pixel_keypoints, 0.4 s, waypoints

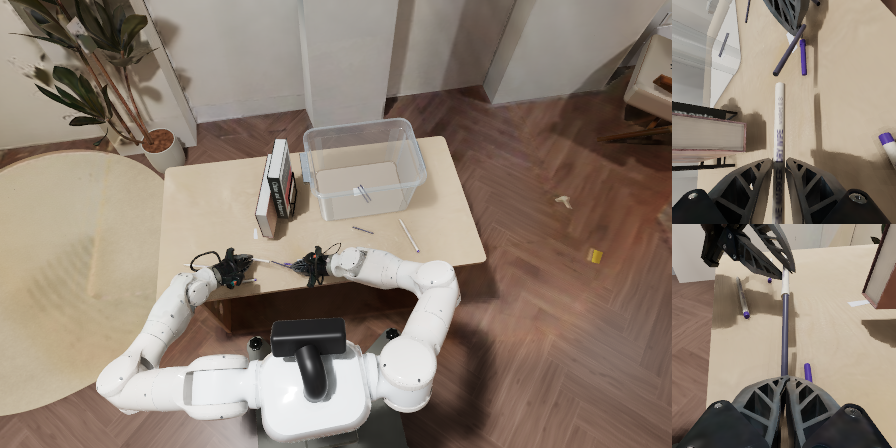R -151 155 1423, -85 11 51, 17 -87 46, 4. L -304 124 1407, 54 -26 80, -11 92 38, 9. Camera 1360, 0 -47 -88

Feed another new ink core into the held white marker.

R485563500456568502456563499 L388571500414556499414549501
